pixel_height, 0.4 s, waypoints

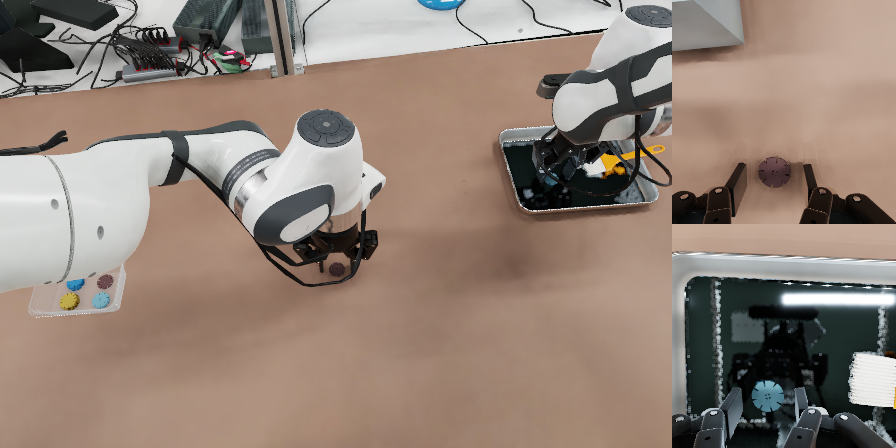R 398 779 582, -3 100 -1, 99 3 13, 50. L -31 781 393, 0 100 0, 100 0 3, 50. Camera 799, -4 85 52, 100 4 0

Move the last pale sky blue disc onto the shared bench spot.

R554175014500500500490 L336266013500501500490
